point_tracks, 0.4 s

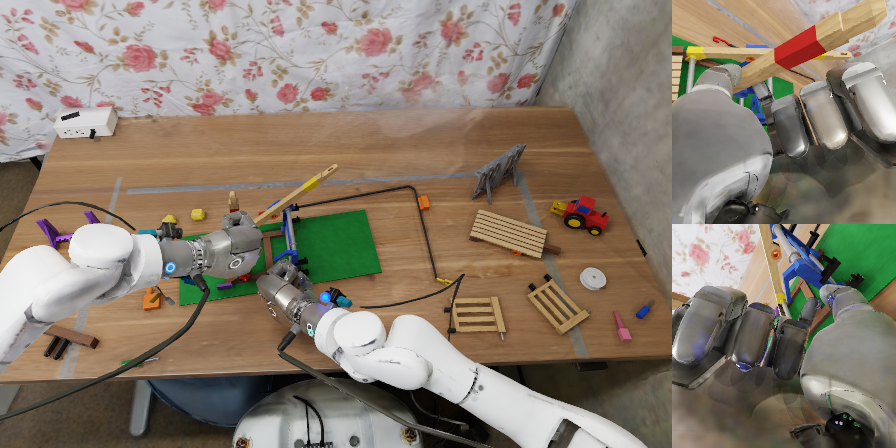R -83 103 905, 14 -48 87, 98 17 -6, 7, tips -38 -157 235, -37 -169 235, -19 -147 138, 2 -149 134, 22 -157 126. L -186 18 844, -13 -51 85, 99 -6 12, 13, tips -68 158 223, -68 180 224, -35 155 127, -17 158 124, 2 165 116. Camera 896, 0 -56 -83
0: (279.8, 314.4, 0.801)
1: (288.1, 274.2, 0.906)
2: (301.2, 276.6, 0.904)
3: (-0.038, -0.157, 0.235)
4: (-0.037, -0.169, 0.235)
5: (-0.019, -0.147, 0.138)
6: (0.002, -0.149, 0.134)
7: (0.022, -0.157, 0.126)
10: (232.9, 272.1, 0.742)
11: (245.9, 233.0, 0.846)
12: (228.1, 234.1, 0.842)
13: (-0.068, 0.158, 0.223)
14: (-0.068, 0.180, 0.224)
15: (-0.035, 0.155, 0.127)
16: (-0.017, 0.158, 0.124)
17: (0.002, 0.165, 0.116)

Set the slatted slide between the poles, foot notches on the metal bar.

0: (351.2, 284.0, 0.794)
1: (353.1, 256.8, 0.909)
2: (369.1, 267.7, 0.907)
3: (-0.041, -0.152, 0.237)
4: (-0.039, -0.173, 0.237)
10: (276.9, 271.5, 0.760)
11: (273.0, 235.4, 0.864)
12: (262.8, 233.8, 0.856)
